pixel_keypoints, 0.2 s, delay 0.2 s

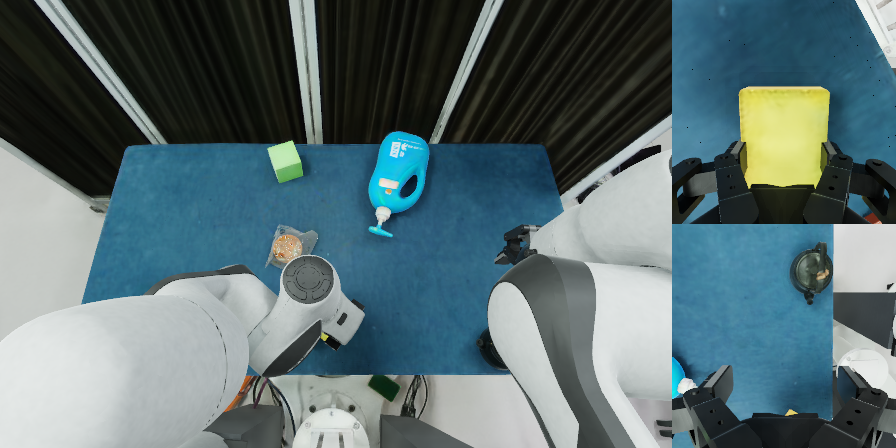R 256 100 539, -1 39 92, -6 92 -39, 85. L -38 201 781, -1 39 92, -56 76 -33, 54. Camera 835, 0 -39 -92

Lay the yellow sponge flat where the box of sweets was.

L484619518482644524490624507
